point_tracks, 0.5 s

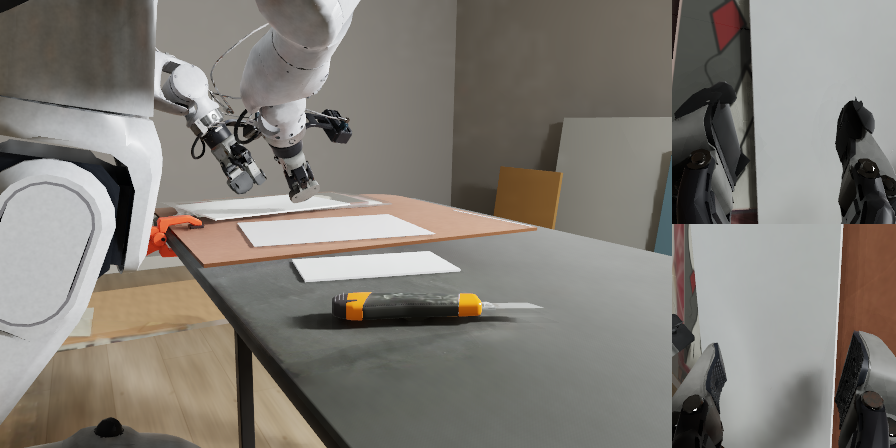R -75 -79 1106, 11 53 84, 46 72 -52, 74. L -183 -89 1247, 58 79 22, 55 -18 -82, 59. Camera 189, -1 -98 -18
0: (286.7, 143.7, 1.005)
1: (287.7, 167.5, 1.130)
2: (308.0, 200.6, 1.082)
10: (219.5, 138.8, 1.221)
11: (261.2, 179.1, 1.215)
12: (245.8, 187.6, 1.279)

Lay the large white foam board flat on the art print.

0: (286.4, 157.1, 1.010)
1: (287.2, 179.4, 1.135)
2: (307.6, 212.9, 1.086)
10: (219.9, 146.4, 1.223)
11: (261.5, 186.6, 1.216)
12: (245.8, 194.8, 1.281)
